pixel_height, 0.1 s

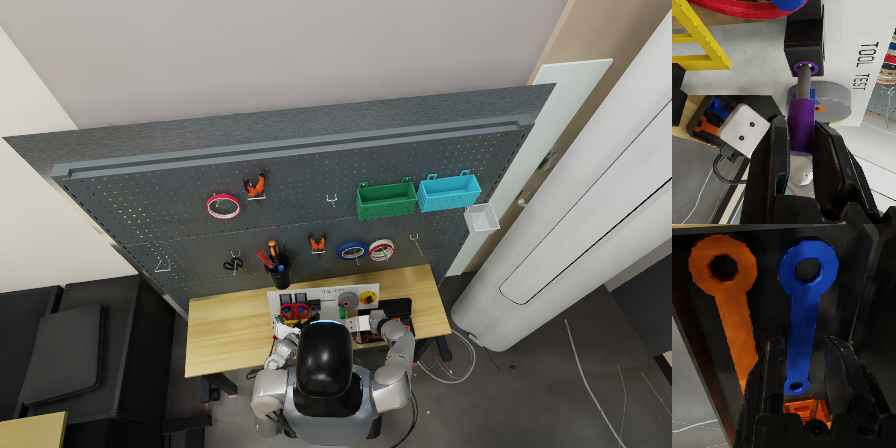R 155 1311 434, 9 98 18, -7 -18 98, 21. L -58 1124 399, 49 49 72, 32 -87 38, 16. Camera 1328, 0 82 57, 100 0 0

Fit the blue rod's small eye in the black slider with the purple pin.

R378325021501503499479 L317318205500500500486
